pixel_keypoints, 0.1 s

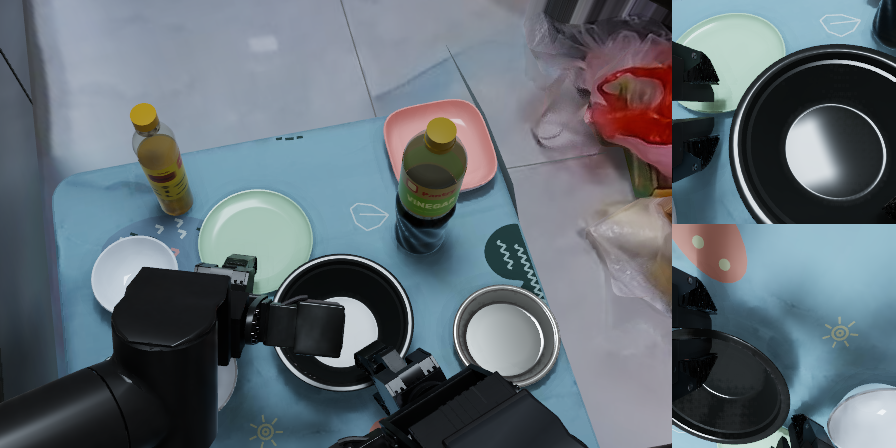R 44 165 893, -26 1 97, -47 -87 -11, 8. L -107 79 952, 5 -2 100, -11 99 2, 14. Camera 921, 0 -42 -91

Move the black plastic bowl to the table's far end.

R579759500544739500536716501 L388618499405626499409576499
